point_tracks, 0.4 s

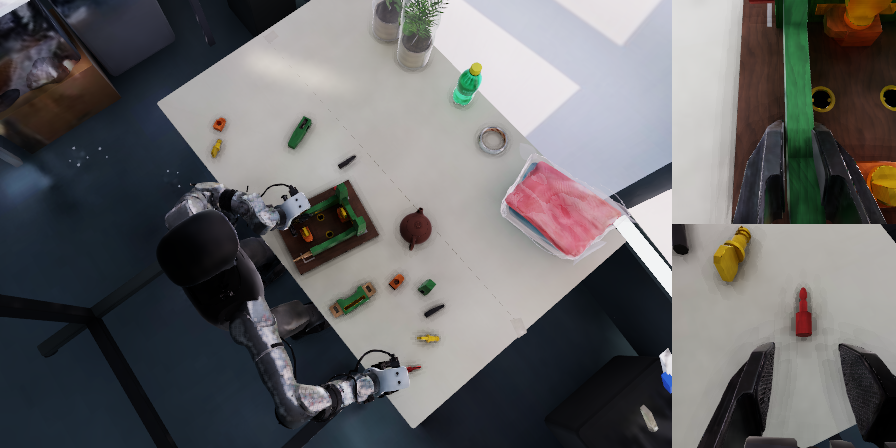R 157 379 1161, 69 3 72, 21 95 -24, 42. L -77 -31 1274, 64 -14 76, 46 86 -23, 14. Camera 1257, -1 -26 -97
0: (367.5, 383.6, 1.075)
1: (395.0, 360.7, 1.169)
2: (401.0, 385.7, 1.154)
10: (276.5, 218.6, 1.183)
11: (311.0, 218.2, 1.270)
12: (305.5, 207.7, 1.278)

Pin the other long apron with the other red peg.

0: (368.9, 383.5, 1.079)
1: (395.9, 360.8, 1.173)
2: (402.0, 385.9, 1.158)
10: (276.4, 218.6, 1.183)
11: (309.8, 216.0, 1.272)
12: (306.6, 209.9, 1.276)
